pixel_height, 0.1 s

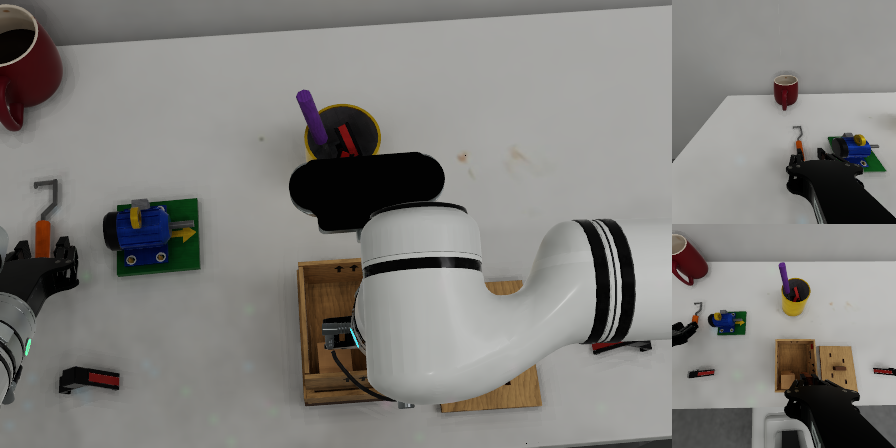R 35 688 188, -1 98 19, 100 0 6, 15. L -287 750 290, -8 70 71, 99 0 11, 33. Camera 795, 0 92 39, 100 0 0

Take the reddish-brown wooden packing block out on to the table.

R389296146501499500486 L051264079485501499507
